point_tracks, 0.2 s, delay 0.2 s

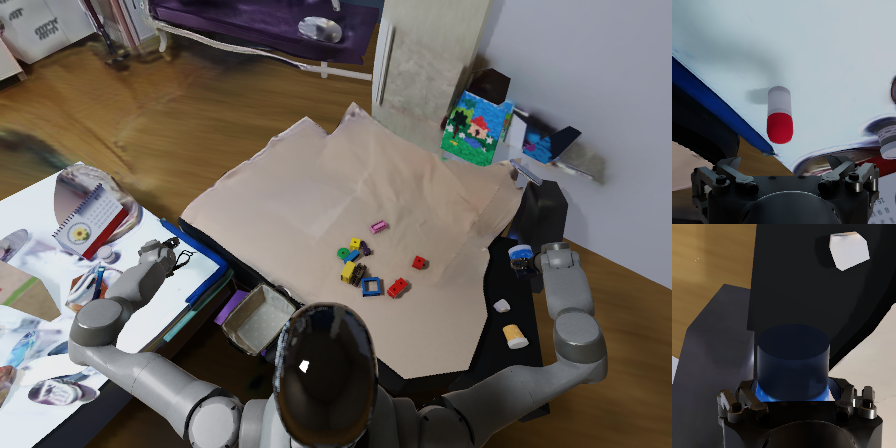R 682 140 1384, 12 10 99, -99 12 11, 77. L -667 77 1431, -40 -13 91, -87 37 -33, 95. Camera 1265, 0 -57 -82
0: (535.8, 262.5, 1.265)
1: (536.4, 261.0, 1.379)
2: (508.9, 263.8, 1.389)
10: (158.8, 250.3, 1.322)
11: (144.0, 250.2, 1.412)
12: (175.1, 238.5, 1.450)

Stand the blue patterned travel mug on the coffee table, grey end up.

0: (493.4, 238.4, 1.276)
1: (482.1, 234.5, 1.398)
2: (468.6, 239.0, 1.391)
10: (158.8, 250.3, 1.322)
11: (143.8, 250.3, 1.412)
12: (175.2, 238.5, 1.450)
